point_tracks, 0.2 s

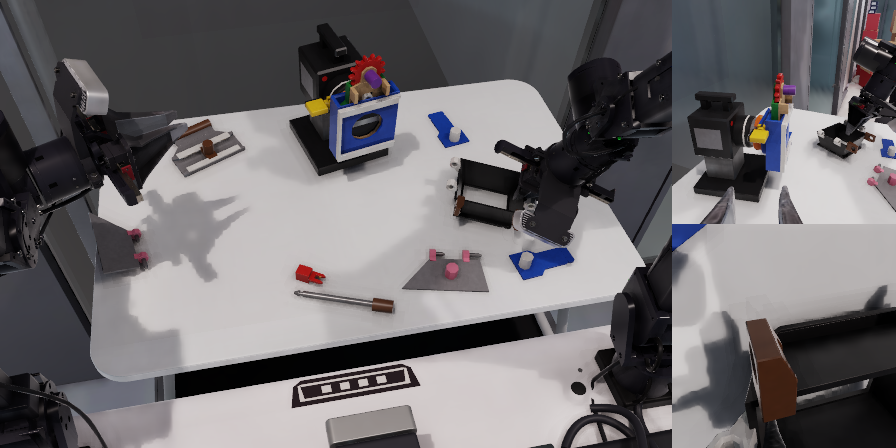R 260 -43 914, -29 33 90, -91 -40 -15, 3. L -184 -107 721, 82 -43 38, 58 62 -53, 24. Camera 698, 0 -65 -76
0: (577.7, 156.1, 0.806)
1: (530.8, 196.1, 0.916)
2: (516.6, 189.5, 0.912)
10: (60.5, 169.9, 0.675)
11: (176.8, 137.0, 0.709)
12: (159.1, 115.4, 0.733)

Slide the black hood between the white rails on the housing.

0: (583.4, 147.8, 0.794)
1: (531.2, 187.7, 0.903)
2: (519.1, 180.7, 0.899)
10: (60.5, 169.7, 0.675)
11: (176.7, 136.7, 0.709)
12: (159.3, 115.3, 0.732)
